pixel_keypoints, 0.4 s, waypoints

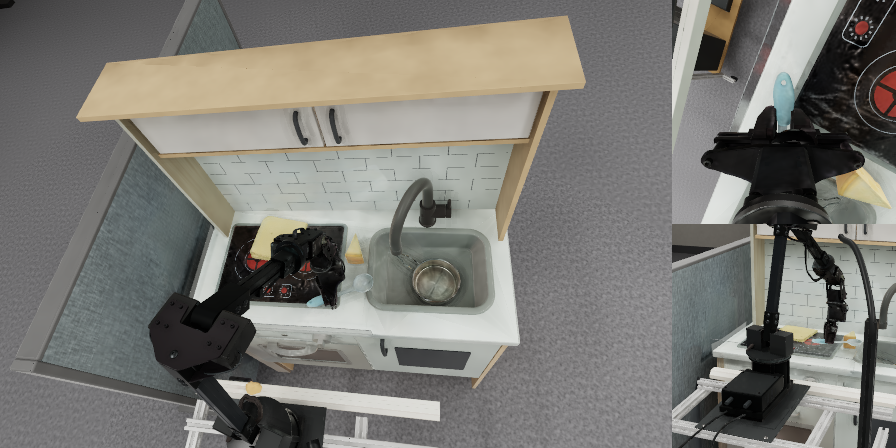R -13 135 759, 13 70 70, -28 -66 70, 17. Camera 828, -19 -49 -85

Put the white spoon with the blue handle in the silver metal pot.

R572558462564628471563615457
